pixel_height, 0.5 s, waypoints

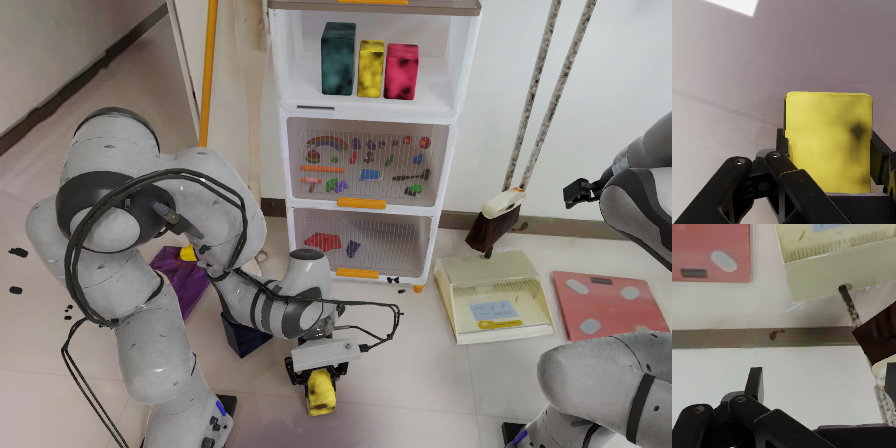R 533 594 728, 4 87 50, -100 0 8, 89. L -31 947 509, 6 95 -30, -98 -1 -22, 57. Camera 1002, 0 66 75, 100 -1 0

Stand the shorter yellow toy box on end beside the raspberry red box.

R590206408500500500501 L351309249560516519460
